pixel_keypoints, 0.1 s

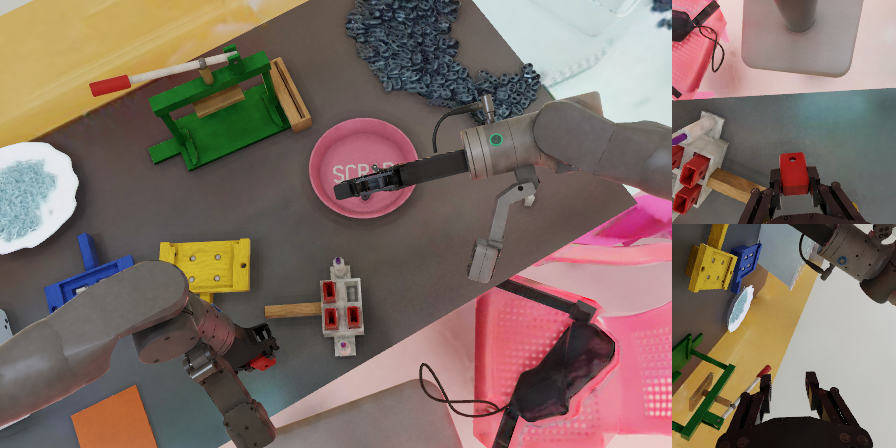R 14 -41 670, -95 22 21, -18 16 -97, 33. L -104 181 774, 26 39 88, -86 51 2, 25. Camera 855, -6 -32 -95

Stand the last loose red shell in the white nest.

R637426513538463506533468513 L379657498420696493432683492
